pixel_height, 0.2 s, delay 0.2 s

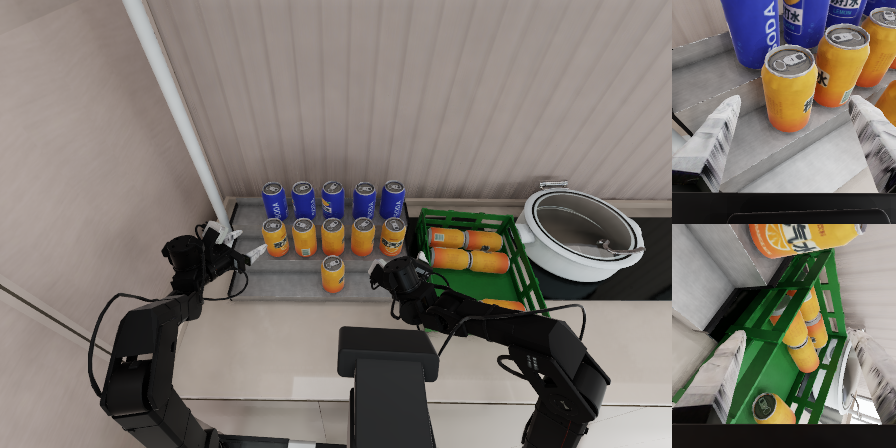R 185 649 425, 19 50 85, 41 -82 39, 81. L -226 609 488, 53 23 82, 84 0 -55, 82. Camera 843, 0 75 67, 100 1 0

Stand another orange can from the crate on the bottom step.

R457272173446498453501 L250240234500500500500
